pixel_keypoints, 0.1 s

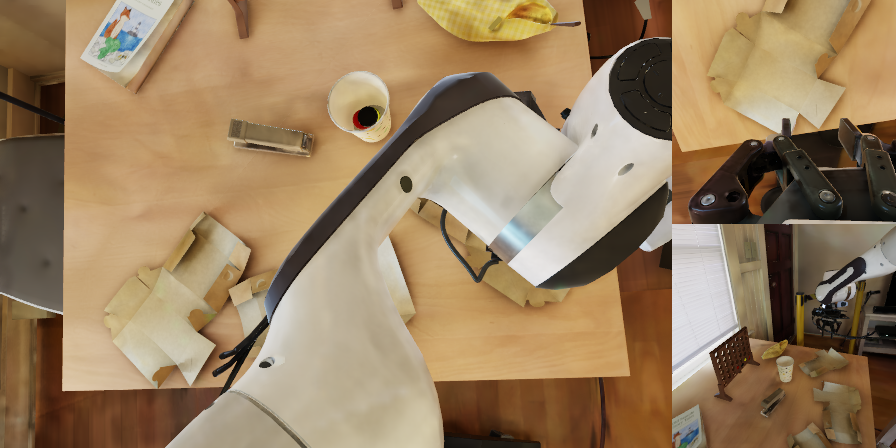R 277 -38 664, 22 13 97, 11 -99 11, 49. Camera 848, -24 -12 -96

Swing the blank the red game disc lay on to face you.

R792447496756513501773436492
